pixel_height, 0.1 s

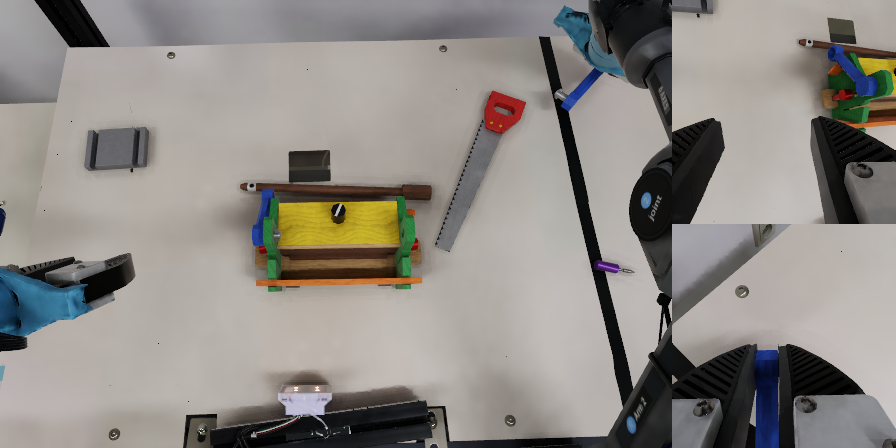R 401 570 462, 42 81 41, 73 -3 -68, 14. L -239 455 118, 31 79 52, 94 -33 -6, 60. Camera 619, 0 94 34, 100 0 0

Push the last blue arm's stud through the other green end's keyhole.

R592047080506492500486 L094269163500500500501
